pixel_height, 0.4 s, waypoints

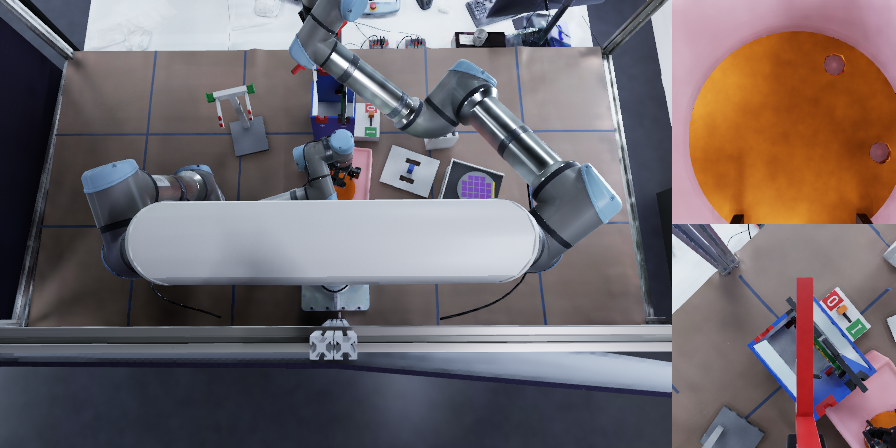R -59 1072 788, 0 100 -1, 74 -1 -67, 14. L 8 1496 519, 0 100 0, -94 0 33, 74. Camera 1607, -1 98 21, 100 1 0

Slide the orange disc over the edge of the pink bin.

R319042535500500500486 L341182108499517500499
